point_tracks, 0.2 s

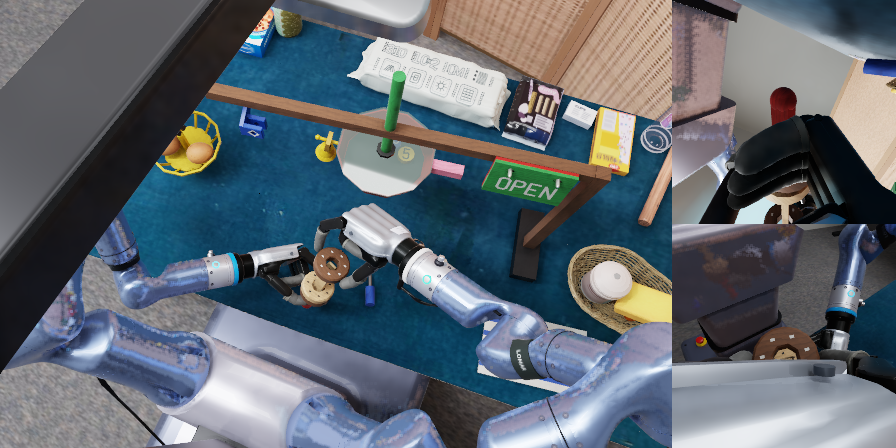R -3 65 868, -67 59 45, -55 -80 23, 58, tips -23 68 136, -29 144 136, -29 83 76, -47 87 73, -63 88 64. L -44 133 998, 69 65 -31, 71 -52 47, 19, tips 32 88 132, 37 127 130, 36 85 76, 53 87 71, 70 91 66. Camera 1083, 0 -35 -94
0: (387.0, 220.1, 0.814)
1: (347.5, 284.6, 0.859)
2: (320.6, 244.8, 0.877)
3: (-0.023, 0.068, 0.136)
4: (-0.029, 0.144, 0.136)
5: (-0.029, 0.083, 0.076)
6: (-0.047, 0.087, 0.073)
7: (-0.063, 0.088, 0.064)
10: (270.1, 252.2, 1.036)
11: (319.9, 289.5, 1.008)
12: (304.7, 301.7, 0.989)
13: (0.032, 0.088, 0.132)
14: (0.037, 0.127, 0.130)
15: (0.036, 0.085, 0.076)
16: (0.053, 0.087, 0.071)
17: (0.070, 0.091, 0.066)

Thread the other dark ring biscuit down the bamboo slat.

0: (386.7, 222.0, 0.820)
1: (339.2, 274.0, 0.869)
2: (328.4, 257.9, 0.877)
3: (-0.023, 0.068, 0.137)
10: (270.2, 252.1, 1.036)
11: (316.4, 292.3, 1.003)
12: (308.4, 298.7, 0.994)
